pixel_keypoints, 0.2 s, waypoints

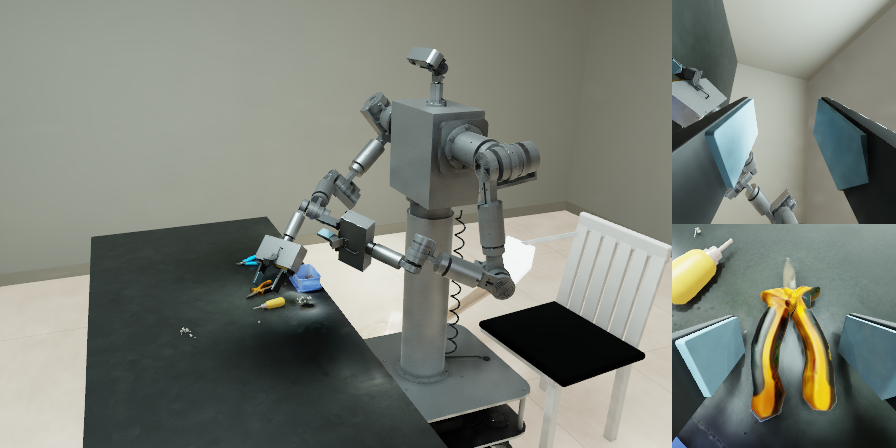R -219 190 1910, -40 88 -25, -80 -21 56, 73. L -33 6 1695, -82 -38 43, 4 -78 -62, 43. Camera 854, 0 -94 -34

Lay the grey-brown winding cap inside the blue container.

R447531497441588498421577496 L524528500489492502488514498
